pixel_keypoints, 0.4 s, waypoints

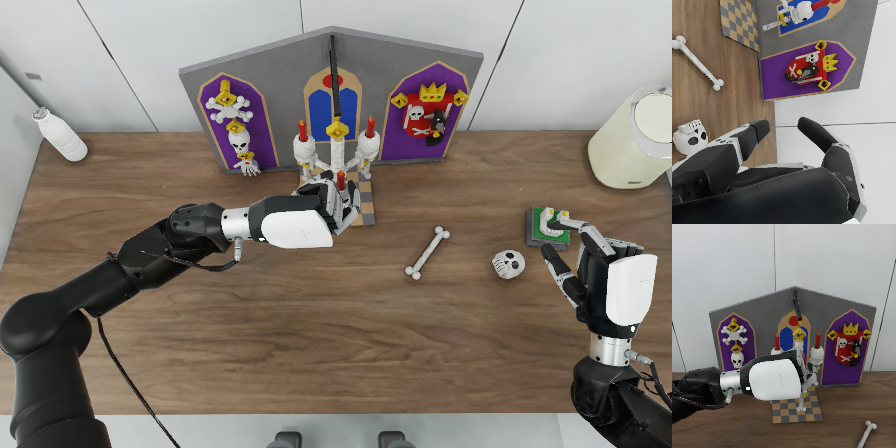R 315 19 660, -43 -56 71, 5 -80 -60, 26, tips -9 131 178, -6 178 172, -12 129 110, -34 125 105, -51 127 109. L 7 -67 697, 43 -69 58, 89 42 -16, 22, tips 52 134 169, 48 179 163, 41 131 105, 62 128 97, 78 128 96. Camera 849, 0 -41 -91

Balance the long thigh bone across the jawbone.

R752562550683536562683493571t500500500i500498500m500500500 L456542440512464444480443448
